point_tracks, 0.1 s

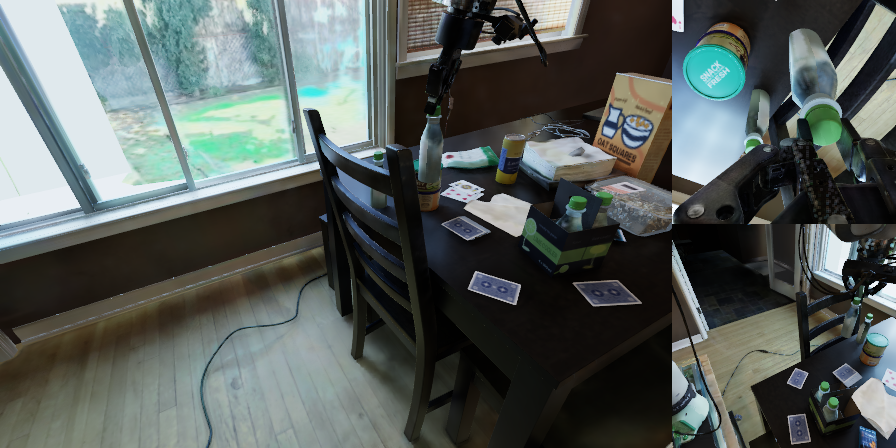R 202 -244 678, -16 77 62, -53 47 -71, 25. Camera 485, -7 -84 -54
0: (454.9, 42.4, 0.604)
1: (436.1, 104.3, 0.694)
2: (429.3, 108.9, 0.663)

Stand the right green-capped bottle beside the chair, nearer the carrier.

0: (433.4, 58.9, 0.646)
1: (417.5, 115.5, 0.732)
2: (413.1, 117.7, 0.720)
